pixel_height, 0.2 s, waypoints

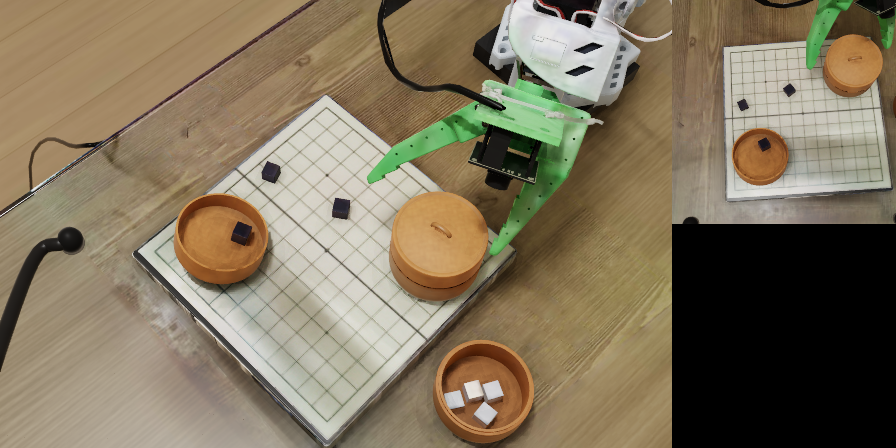R 87 490 248, -29 62 -73, 93 0 -37, 73. Camera 567, 0 89 45, 100 0 0

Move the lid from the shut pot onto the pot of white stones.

R472227073501500500501
